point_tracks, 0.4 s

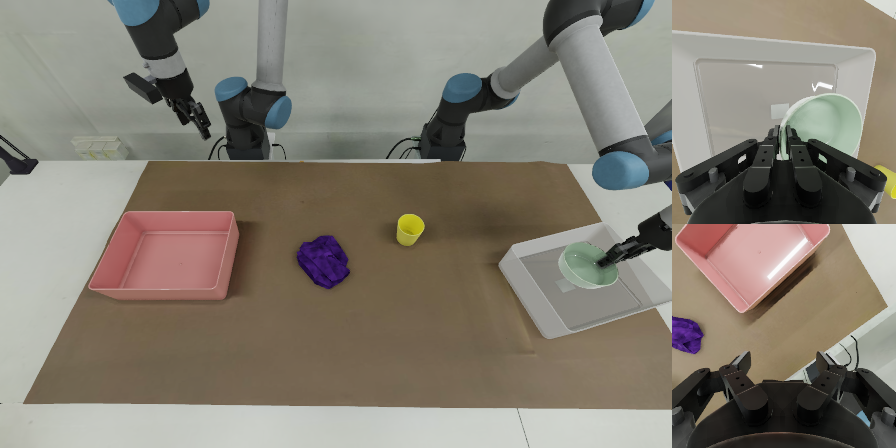R -363 -246 768, -1 56 83, -77 -53 35, 85. L 677 93 739, -23 60 77, -94 7 -33, 8. Camera 798, 0 -56 -83
0: (175.1, 85.1, 0.668)
1: (208.0, 137.8, 0.749)
2: (183.6, 120.6, 0.786)
10: (659.3, 234.1, 0.646)
11: (604.4, 262.2, 0.734)
12: (611.5, 260.9, 0.743)

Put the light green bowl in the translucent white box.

0: (175.1, 85.1, 0.668)
1: (208.0, 137.8, 0.749)
2: (183.6, 120.7, 0.786)
10: (626.1, 255.5, 0.720)
11: (580.7, 278.4, 0.810)
12: (585.7, 277.5, 0.816)
